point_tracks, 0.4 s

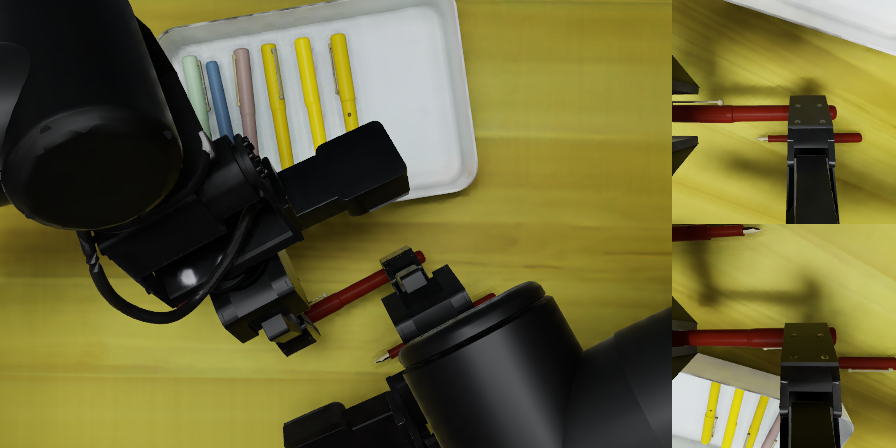R 55 39 616, -20 -40 90, -43 -79 -45, 12. L -36 75 609, 25 42 87, 39 78 -49, 32. Camera 698, -2 -2 -100
0: (452.5, 351.9, 0.509)
1: (410.7, 285.9, 0.623)
2: (395.9, 256.7, 0.609)
10: (237.8, 259.3, 0.504)
11: (303.8, 343.2, 0.596)
12: (280.6, 289.6, 0.621)

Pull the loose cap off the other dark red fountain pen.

0: (452.3, 352.3, 0.509)
1: (407.9, 280.9, 0.621)
2: (398.5, 262.4, 0.612)
10: (240.2, 263.9, 0.513)
11: (305.1, 346.2, 0.604)
12: (281.9, 293.0, 0.630)
